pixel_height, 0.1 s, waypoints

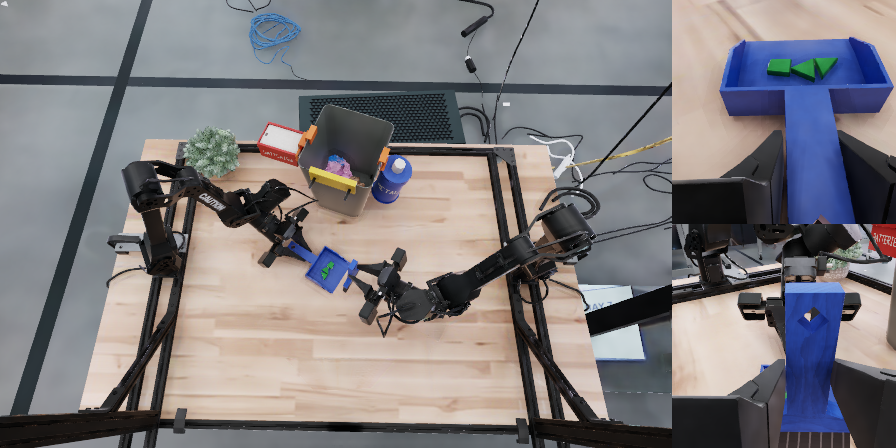R 51 906 268, -82 26 50, 52 0 85, 24. L -81 1014 351, 71 54 -45, -53 0 -85, 24. Camera 1031, 0 92 40, 100 0 0

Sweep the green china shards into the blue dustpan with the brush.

R359273147495488507476 L302252048500500500476
